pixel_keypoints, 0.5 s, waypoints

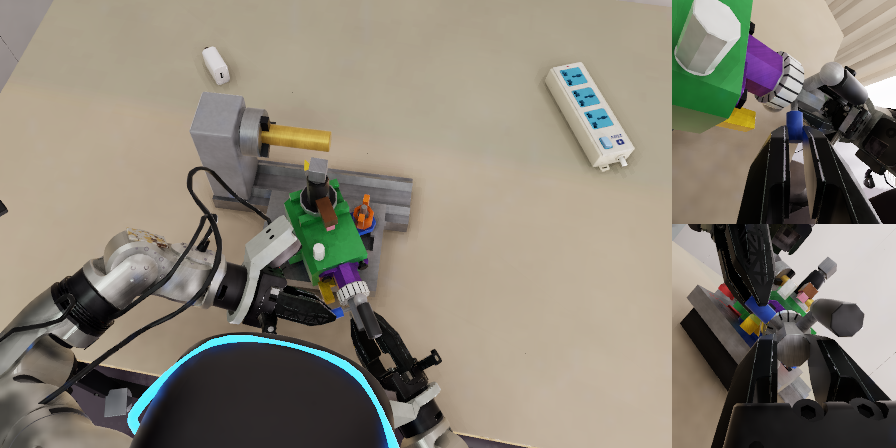R 33 113 633, -49 -84 21, 68 -52 -51, 20. L -12 102 633, 88 31 36, 27 29 -92, 10. Camera 710, 0 -46 -89

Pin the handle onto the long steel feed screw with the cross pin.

R583788501521651493534639509 L401584503502633510497621495
